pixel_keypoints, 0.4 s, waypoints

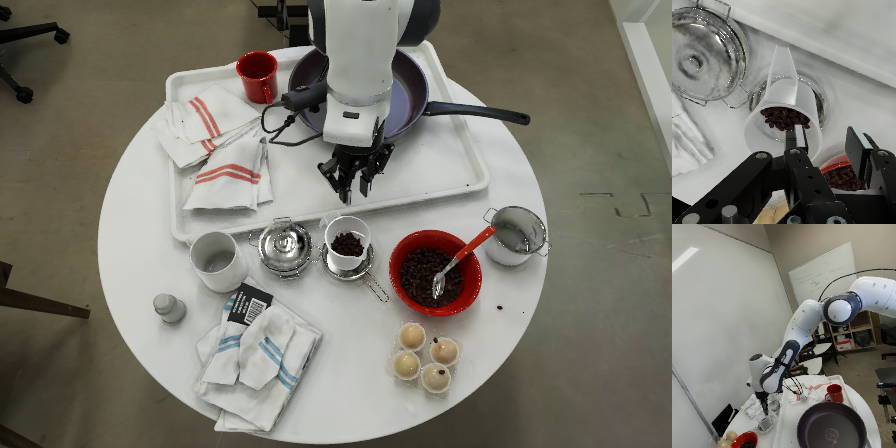R 33 -52 738, -1 66 75, 85 -40 35, 32. Camera 769, 1 -46 -89

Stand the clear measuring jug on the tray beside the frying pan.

R535401475519492480547472479
